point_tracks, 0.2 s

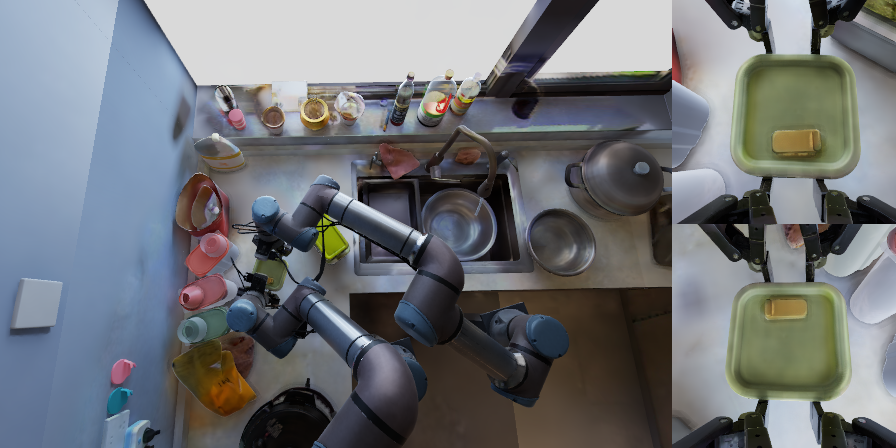R -215 104 1197, -7 47 88, -96 -27 7, 39. L -252 234 1168, -4 -1 100, 96 29 4, 38. Camera 1339, 0 -25 -97
0: (271.8, 238.6, 1.091)
1: (283.0, 255.7, 1.195)
2: (267.2, 251.1, 1.199)
10: (256.1, 299.7, 1.048)
11: (271.1, 294.1, 1.169)
12: (254.8, 289.4, 1.167)

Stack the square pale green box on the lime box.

0: (293.0, 221.5, 1.059)
1: (302.8, 240.8, 1.162)
2: (286.2, 236.2, 1.166)
10: (277.9, 281.9, 1.017)
11: (290.9, 277.7, 1.138)
12: (274.2, 272.8, 1.135)
